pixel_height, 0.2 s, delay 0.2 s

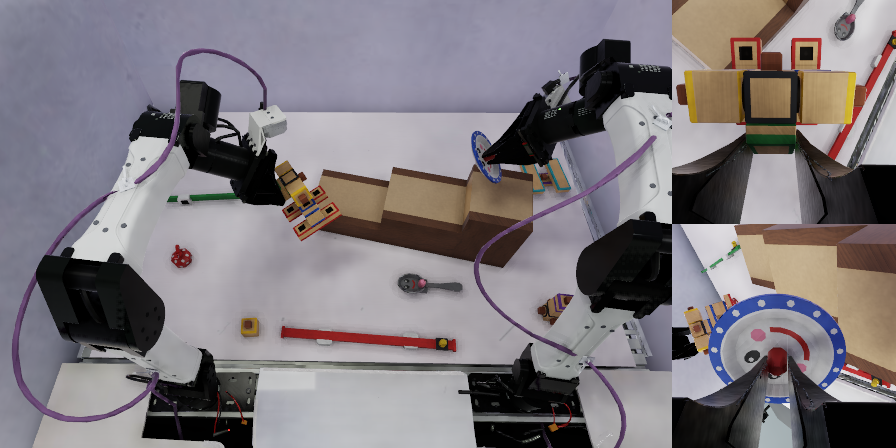R 275 571 481, -58 74 35, 64 68 -36, 15. L -121 609 426, 76 63 16, 43 -30 -85, 31. Camera 836, -2 86 51, 100 2 0

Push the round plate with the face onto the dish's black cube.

R466140280495498519485 L268193213510511508469
